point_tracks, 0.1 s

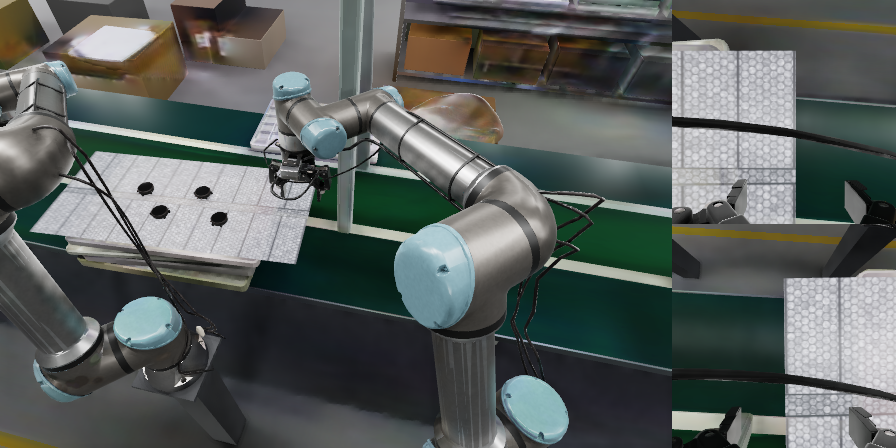R -87 -69 1023, 0 65 76, -99 -12 10, 86. L -794 -149 1094, 0 65 76, -99 -11 10, 80. Camera 978, 0 -65 -76
0: (298.5, 160.3, 0.933)
1: (322.4, 199.2, 1.018)
2: (281.5, 194.5, 1.029)
10: (17.5, 132.9, 1.003)
11: (27.4, 167.4, 1.099)
12: (61.0, 171.0, 1.089)

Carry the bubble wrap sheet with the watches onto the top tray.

0: (296.3, 152.4, 0.898)
1: (321.4, 193.3, 0.984)
2: (278.7, 188.4, 0.995)
10: (4.8, 124.8, 0.967)
11: (14.9, 161.0, 1.063)
12: (52.1, 164.9, 1.053)
